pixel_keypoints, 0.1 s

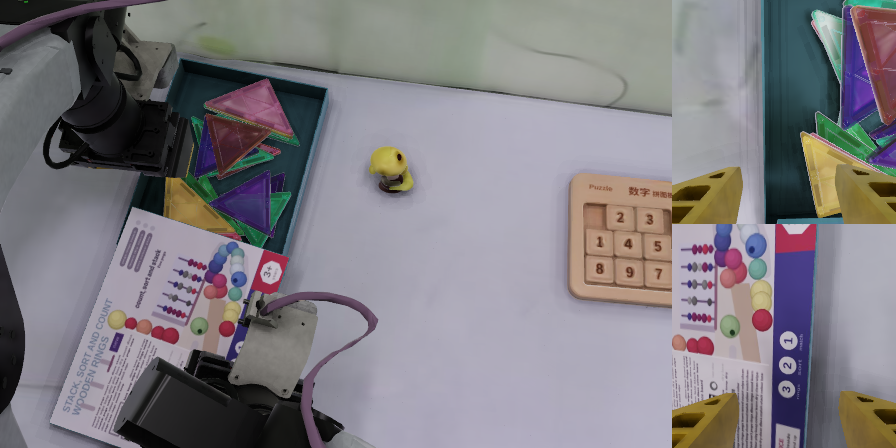R -85 139 753, -18 -17 97, 93 30 23, 51. L -188 -63 836, 12 30 95, 98 12 -16, 48. Camera 817, 0 -35 -94

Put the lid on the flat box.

R402780501359667499437707500 L225390456324450460257431468
